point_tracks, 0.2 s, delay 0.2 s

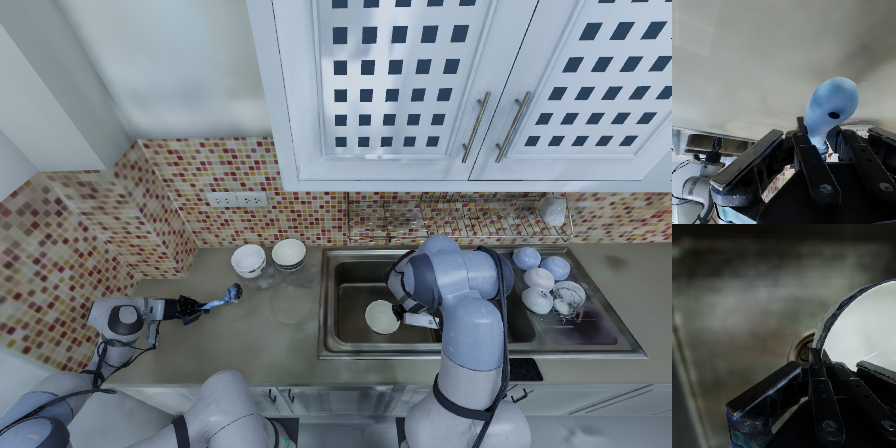R 273 405 1219, -24 66 71, -97 -19 -16, 4. L -503 326 1093, 67 19 72, -54 -54 64, 25. Camera 1077, -2 -69 -72
0: (411.5, 305.5, 1.133)
1: (402.0, 318.6, 1.220)
2: (396.8, 317.8, 1.217)
10: (171.8, 309.3, 1.007)
11: (204.1, 304.2, 1.108)
12: (207.0, 312.9, 1.079)

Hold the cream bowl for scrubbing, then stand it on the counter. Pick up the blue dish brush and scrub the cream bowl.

0: (421.5, 313.1, 1.045)
1: (408.3, 319.9, 1.147)
2: (403.8, 318.4, 1.144)
10: (186.8, 301.7, 0.989)
11: (219.2, 304.6, 1.074)
12: (220.8, 306.9, 1.058)
